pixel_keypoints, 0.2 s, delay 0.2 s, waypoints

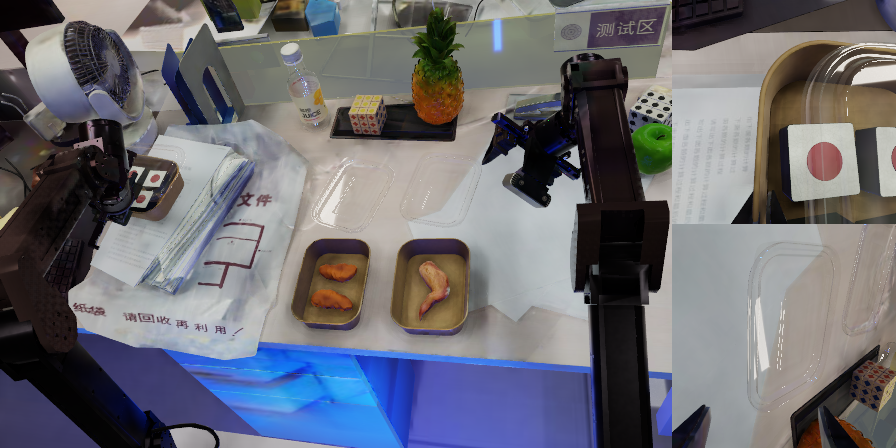R 274 -92 945, -46 35 82, -83 -51 -25, 52. L -382 -25 1017, -27 22 94, 30 -91 29, 3. Camera 834, -24 -58 -77

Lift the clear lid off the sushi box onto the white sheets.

R722364500683434501648397499 L315458469324472474320485477
